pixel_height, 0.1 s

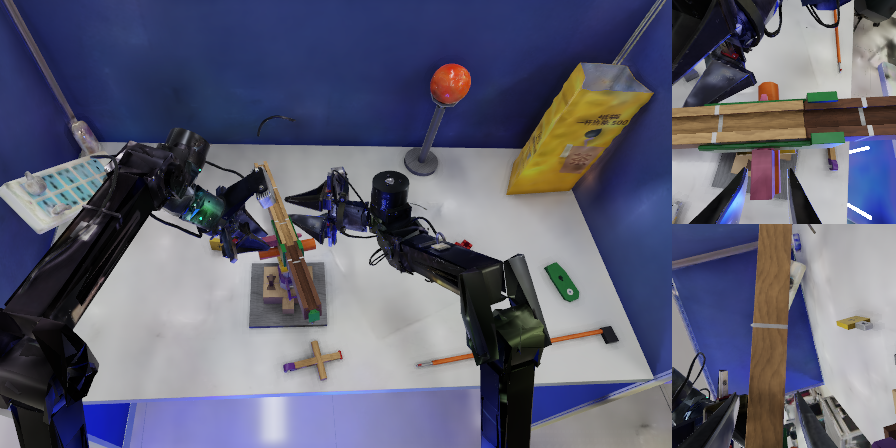R -23 687 477, -98 12 18, 8 97 -24, 37. L -68 656 388, 72 70 1, 26 -25 -93, 24. Camera 853, 7 84 54, 100 -8 0

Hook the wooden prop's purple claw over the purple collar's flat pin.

R313223138512491483501 L252234213500500500501
